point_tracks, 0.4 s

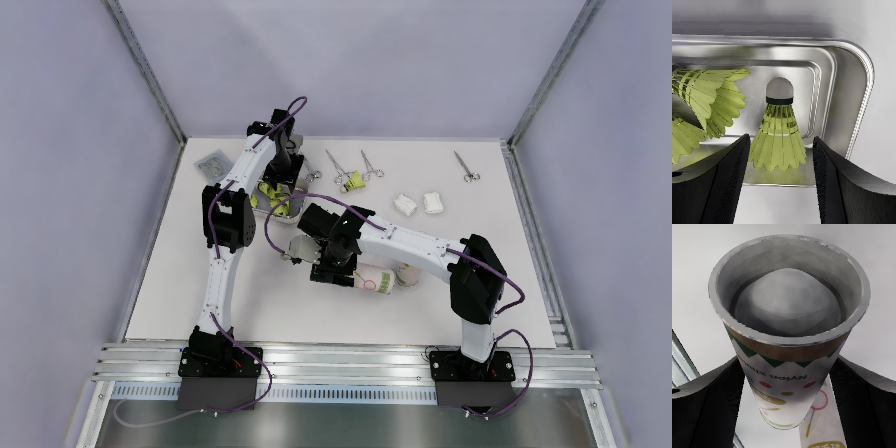R 18 119 920, -19 44 88, 8 -88 46, 65. L -157 -110 1108, 7 29 95, 96 23 -14, 48. Camera 963, -1 -52 -86
0: (354.4, 253.8, 0.814)
1: (342.0, 287.6, 0.900)
2: (344.6, 255.7, 0.939)
10: (275.0, 170.4, 0.994)
11: (294.9, 189.9, 1.103)
12: (273.6, 185.1, 1.113)

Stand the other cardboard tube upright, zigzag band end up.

0: (373.7, 251.9, 0.805)
1: (340.7, 274.4, 0.888)
2: (347.0, 248.3, 0.917)
10: (275.0, 170.4, 0.993)
11: (294.8, 189.9, 1.103)
12: (273.6, 185.1, 1.113)
